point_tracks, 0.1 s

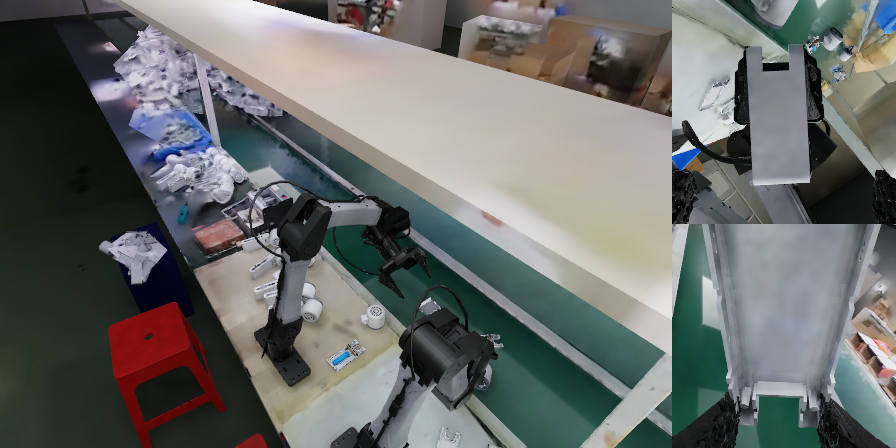R 268 245 994, -19 -55 81, 78 -59 -21, 40. L 206 160 986, 53 79 -29, 76 -60 -25, 89. Camera 931, 0 -79 -61
0: (457.9, 354.6, 0.897)
1: (427.7, 322.8, 1.001)
2: (446.8, 310.6, 0.988)
10: (388.2, 247.7, 1.021)
11: (431.6, 273.1, 0.973)
12: (397.8, 296.4, 0.999)

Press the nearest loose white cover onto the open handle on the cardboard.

0: (459.1, 353.6, 0.894)
1: (435.2, 317.4, 0.993)
2: (441.5, 313.2, 0.988)
10: (388.2, 247.7, 1.021)
11: (431.4, 273.2, 0.973)
12: (398.0, 296.3, 0.999)
